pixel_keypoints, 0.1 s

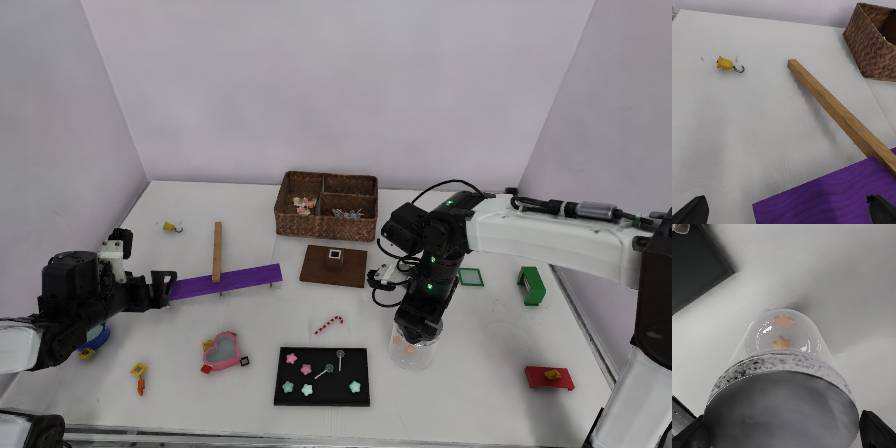R 152 171 683, -4 73 68, 51 -57 65, 85. L -370 105 751, 16 -22 96, 99 -2 -17, 93. Camera 691, 2 -74 -67

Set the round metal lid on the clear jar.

R601582499578677502597620490 L269617500340579500289579500
